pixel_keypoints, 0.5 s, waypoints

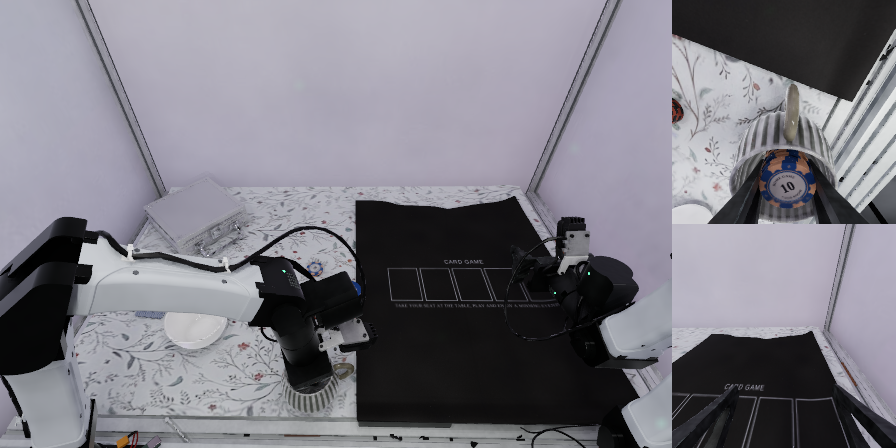R 418 55 753, -4 -56 83, 100 -3 3, 95. L -40 258 629, 14 70 70, 32 63 -71, 41. Camera 680, -2 -74 -67

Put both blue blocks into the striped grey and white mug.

R733600500 L463674510480743517472705502
